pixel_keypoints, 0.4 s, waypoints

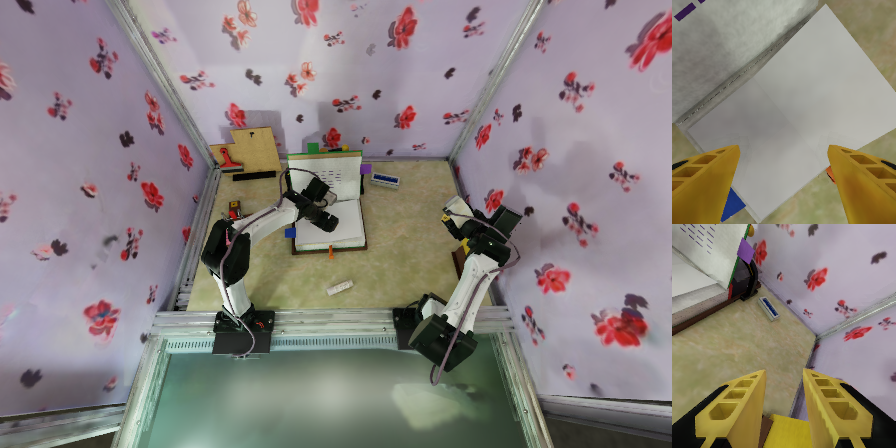R 362 -36 817, -18 -50 85, 71 -66 -24, 35. L -51 -21 983, 25 15 95, 82 48 -30, 85. Camera 963, 0 -50 -86

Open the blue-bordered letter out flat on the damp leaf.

R653522428622504449644490449 L487486536507496544478485528
